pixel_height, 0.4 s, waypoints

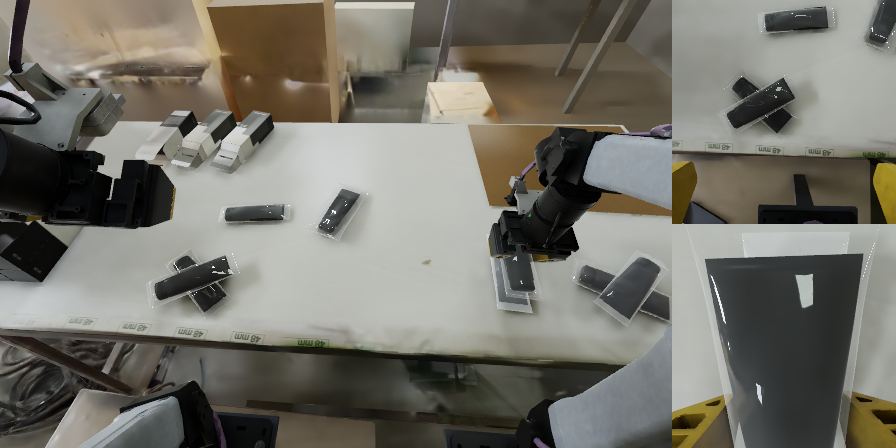R 303 487 311, 1 99 10, 99 0 -15, 50. L -255 237 231, 2 87 49, 100 2 -7, 94. Camera 551, -4 77 63, 100 5 0

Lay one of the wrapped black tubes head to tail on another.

R516259054497503500494
